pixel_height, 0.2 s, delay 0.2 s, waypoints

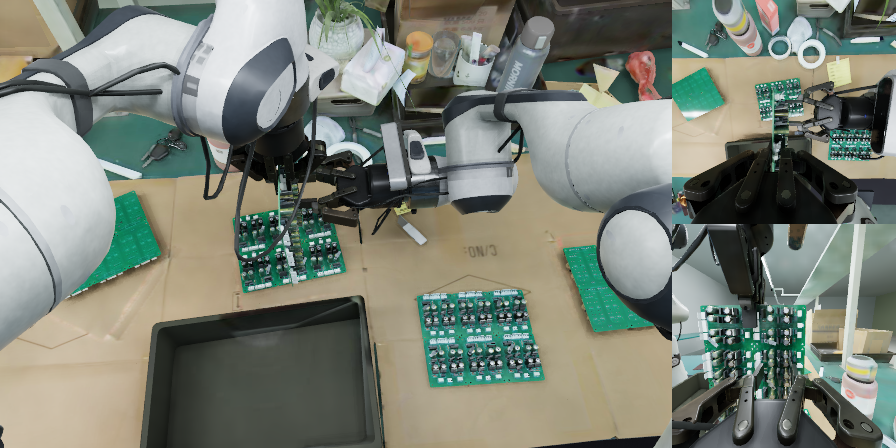R -60 719 479, -100 0 -6, -6 0 100, 48. L -78 638 435, 0 100 0, 100 0 8, 13. Camera 948, 0 87 50, 100 0 0

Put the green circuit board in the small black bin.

R300191230499500499527 L283184311500500500487
